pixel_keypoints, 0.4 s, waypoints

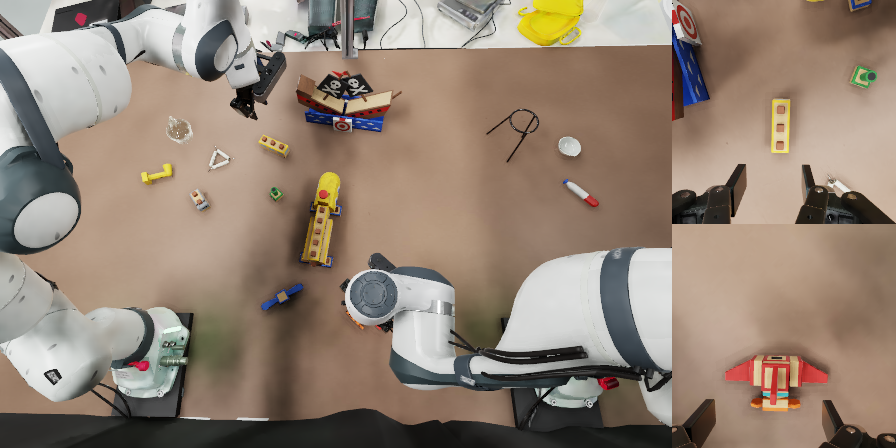R 72 207 814, 5 30 95, 72 65 -25, 87. L -212 -315 892, 4 31 95, -44 86 -26, 50. Camera 946, -4 -32 -95

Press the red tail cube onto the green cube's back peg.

R533617511513599510547649507 L410280500415345499430312501
